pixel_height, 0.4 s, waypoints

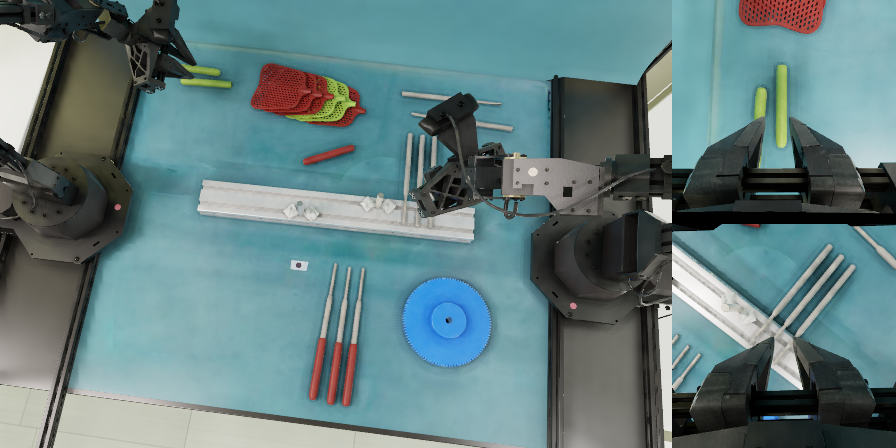R 172 762 302, -28 90 34, 83 5 55, 18. L -269 842 563, 59 81 4, -6 9 -99, 20. Camera 897, 1 96 29, 100 -1 0

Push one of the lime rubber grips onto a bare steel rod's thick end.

R441163110499546498499 L190068055500500500499
